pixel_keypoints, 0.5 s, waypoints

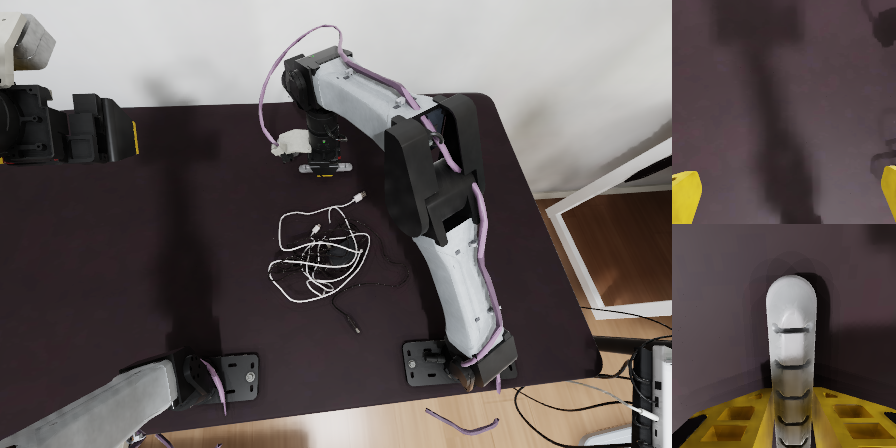R -27 -134 632, -2 38 93, -5 -93 38, 18. L -292 -90 308, -7 -7 100, 100 -7 6, 94. Camera 553, 3 -38 -93

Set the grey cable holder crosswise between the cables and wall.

R486366517488427515487410511
